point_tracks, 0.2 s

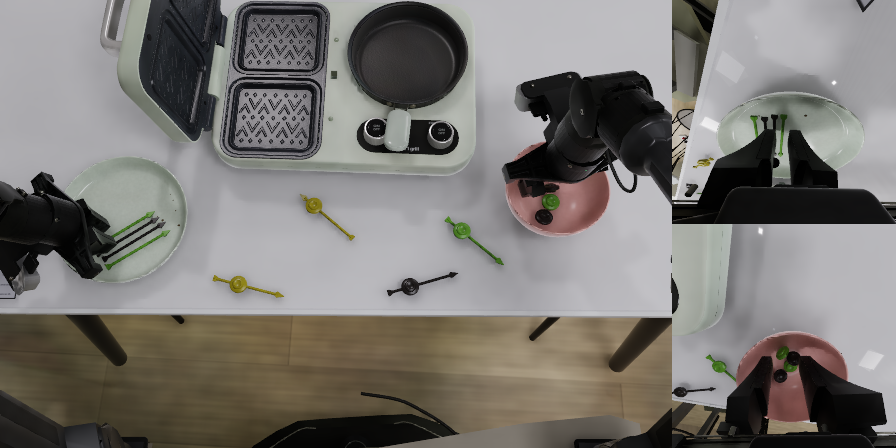R 271 -57 869, 2 27 96, 97 -24 5, 31. L -310 15 892, 30 16 94, -55 -78 31, 12. Camera 857, -4 -34 -94
0: (575.9, 144.3, 0.754)
1: (526.6, 184.8, 0.868)
2: (564.5, 175.3, 0.871)
10: (36.7, 220.0, 0.779)
11: (96.4, 225.6, 0.897)
12: (107.1, 244.6, 0.887)

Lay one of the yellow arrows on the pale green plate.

0: (576.2, 144.5, 0.754)
1: (526.4, 185.2, 0.868)
2: (565.1, 175.3, 0.871)
10: (36.7, 219.8, 0.779)
11: (95.6, 224.1, 0.898)
12: (108.0, 246.0, 0.886)
